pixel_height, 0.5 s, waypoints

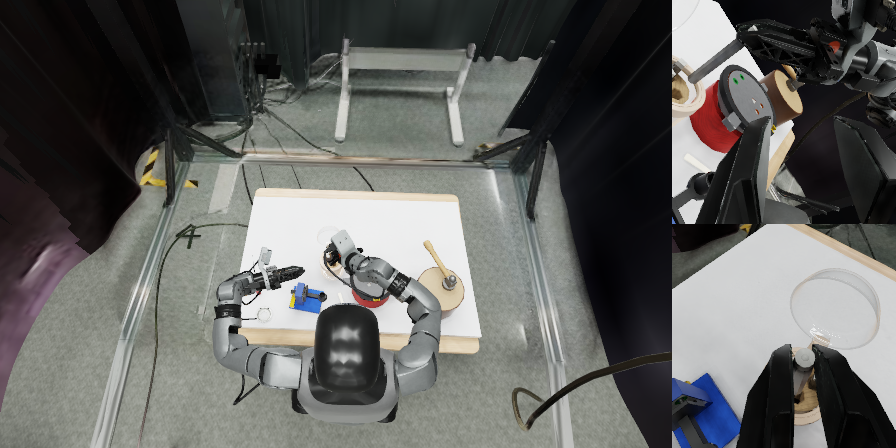R -12 1008 499, -53 55 64, 78 2 63, 12. L -104 979 415, 94 8 32, 25 -81 -53, 36. Camera 1224, 0 87 50, 100 0 0

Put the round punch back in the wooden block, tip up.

R334250200499501500488 L300270244500500500501
